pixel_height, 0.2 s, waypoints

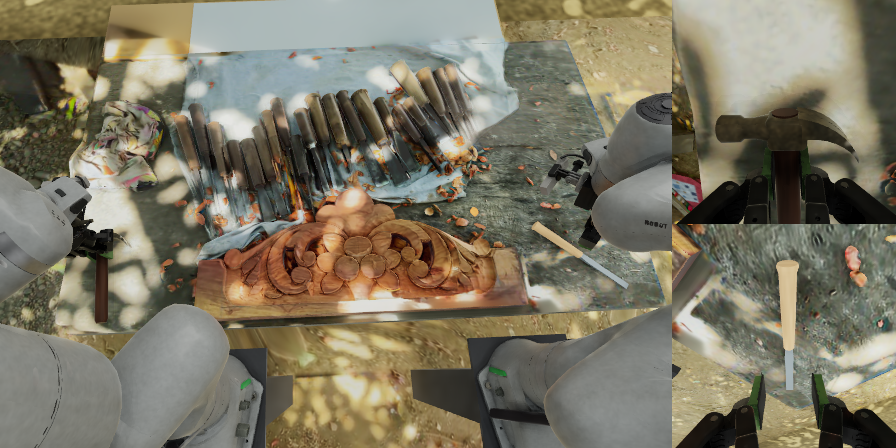R 512 763 257, 23 96 -18, 60 1 80, 45. L -503 829 235, 2 100 -2, 98 -2 18, 24. Camera 862, 0 94 34, 100 0 0

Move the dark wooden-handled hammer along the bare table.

R591234099500500501499 L096249029501500502477
